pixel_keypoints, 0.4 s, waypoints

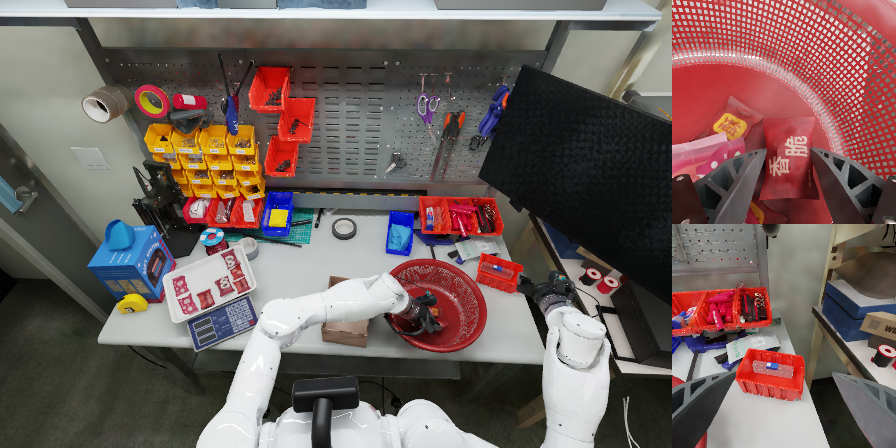R 603 159 1004, 24 -31 92, 97 18 -19, 77. L 341 343 1142, 68 47 56, 33 49 -81, 35. Camera 1120, -2 -67 -74

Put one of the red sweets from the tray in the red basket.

R713609500682574500717584500 L580633499606660493593638504
